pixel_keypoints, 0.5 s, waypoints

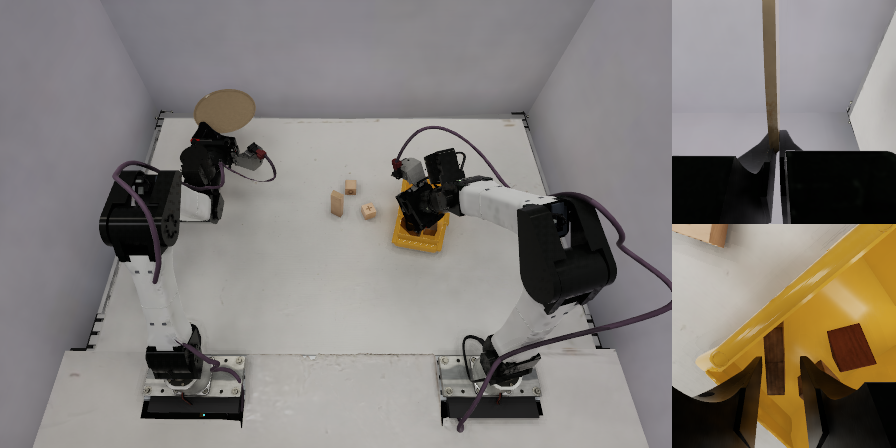R 196 -2 953, -34 10 94, 78 -53 34, 31. L -326 -241 952, 1 -86 51, 0 51 86, 5. Camera 870, 0 -49 -87

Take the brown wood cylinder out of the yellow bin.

R605492503569511501586492504 L361412499372361497370353504
